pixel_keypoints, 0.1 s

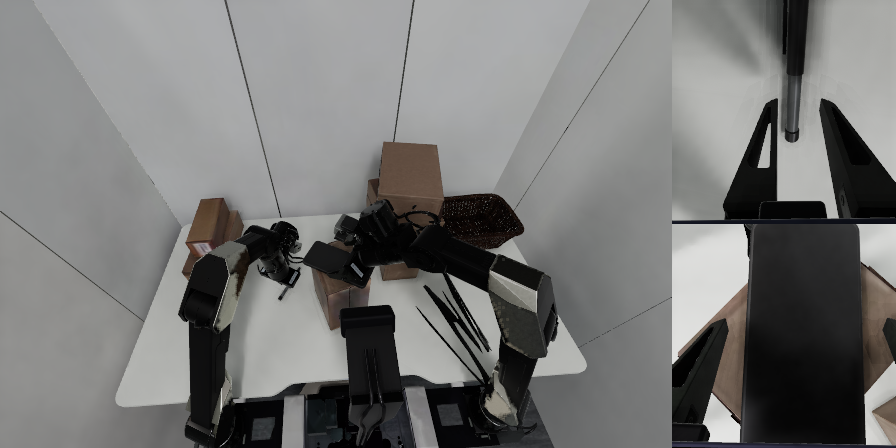R 11 83 682, -66 20 72, 44 -68 59, 97. L -153 182 863, 7 59 81, 91 30 -29, 29. Camera 799, -3 -66 -75

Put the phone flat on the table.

R543545509494582510514527508 L440562500456593502444586498
